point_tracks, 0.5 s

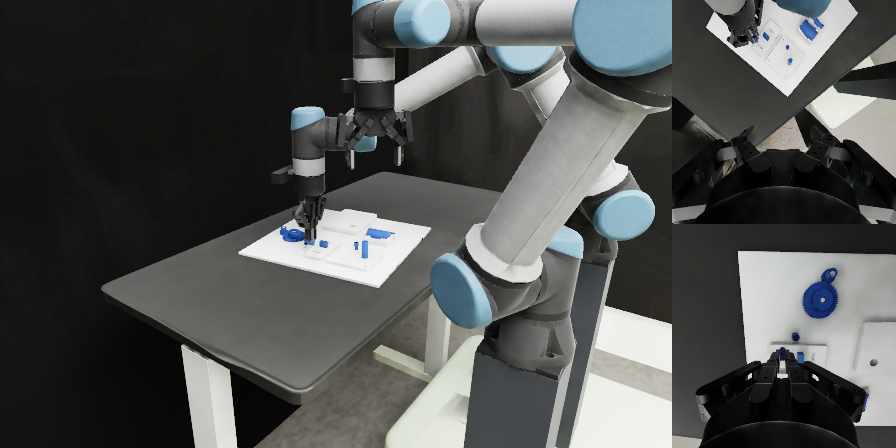R -62 23 1218, 1 93 36, 45 -33 83, 9. L 75 -117 954, 3 94 34, 98 -10 19, 85. Camera 527, 0 -93 -37
0: (309.5, 186.6, 1.175)
1: (308.0, 235.2, 1.207)
2: (313.7, 231.2, 1.230)
10: (374.3, 99.9, 0.913)
11: (400.5, 161.4, 0.964)
12: (348.4, 165.7, 0.944)

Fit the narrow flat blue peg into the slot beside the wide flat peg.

0: (312.4, 189.7, 1.171)
1: (311.7, 237.7, 1.207)
2: (315.7, 234.8, 1.223)
